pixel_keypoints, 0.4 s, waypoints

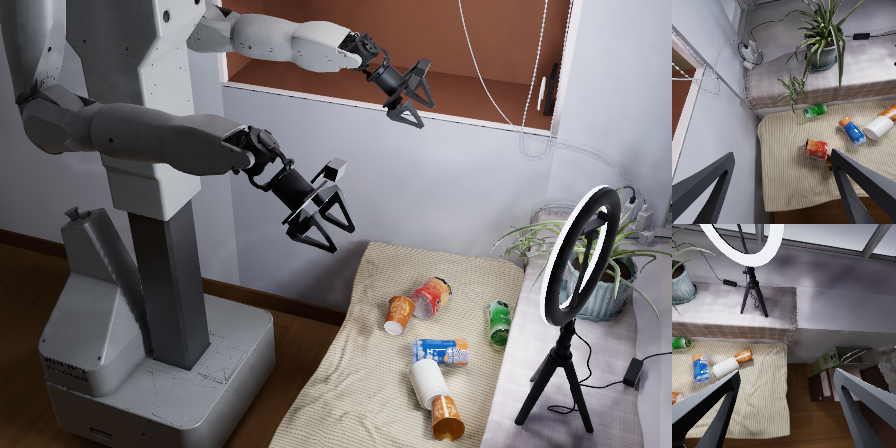R 8 22 1315, 71 70 2, -36 40 -84, 89. L 212 -264 1787, 74 65 20, -38 64 -66, 89. Base. Camera 1323, 0 -83 -56

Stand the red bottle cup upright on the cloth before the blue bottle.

L552285500581354501595319499 B519495500
